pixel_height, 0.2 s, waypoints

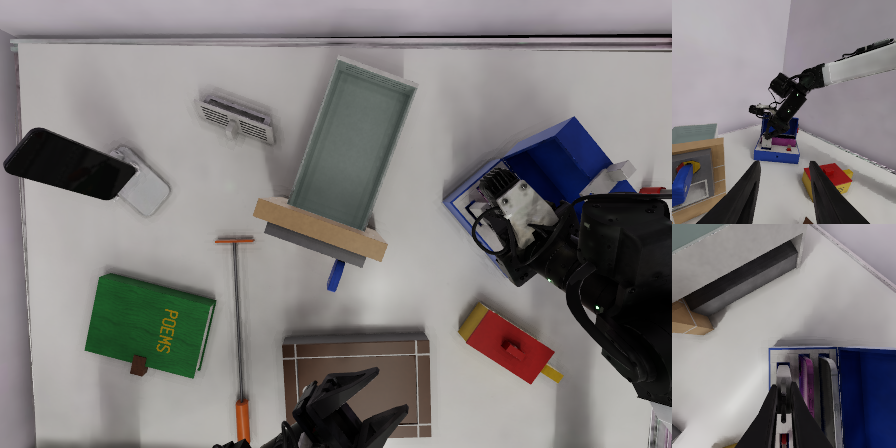R 211 499 -31, -32 87 37, 76 0 65, 14. L 46 387 -229, 75 -16 64, 63 -13 -77, 49. Camera 599, -2 100 -8, 100 2 0

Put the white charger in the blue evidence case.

R493216097500500500486 L384394211500500500499
